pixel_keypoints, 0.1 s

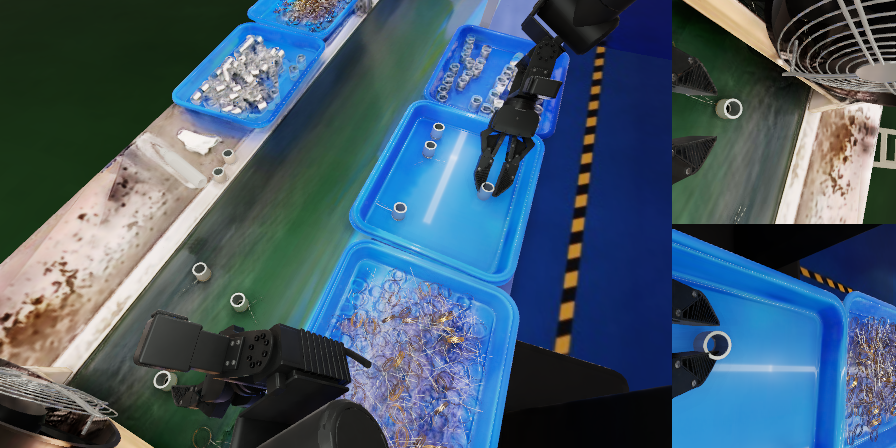R 299 -71 710, -24 94 25, -94 -29 18, 24. L -206 206 494, -71 30 64, 11 -85 52, 39. Camera 596, 0 -52 -85

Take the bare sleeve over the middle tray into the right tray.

R669357502663452500634441504 L394717507357688508342760504
